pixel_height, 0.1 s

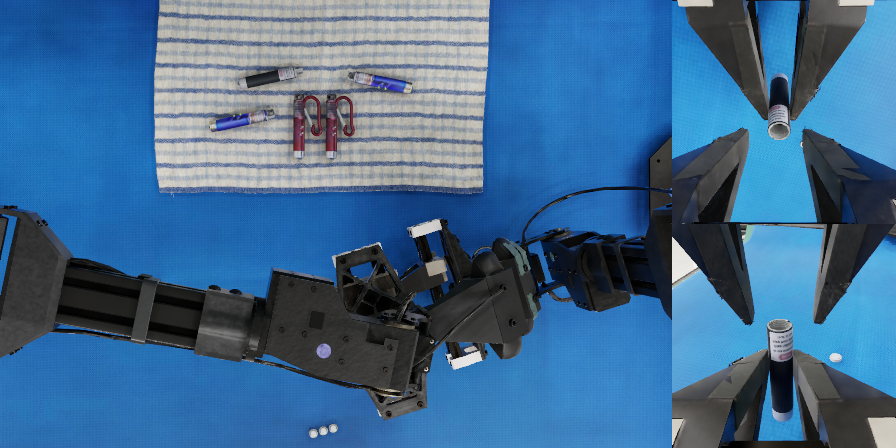R 48 800 -97, -96 2 -29, -29 0 96, 11. L 43 767 -97, -2 100 1, 29 1 -96, 28. Camera 860, 1 100 0, 100 -1 0

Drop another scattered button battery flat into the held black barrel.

R374314060500500500489 L344314108500500500501
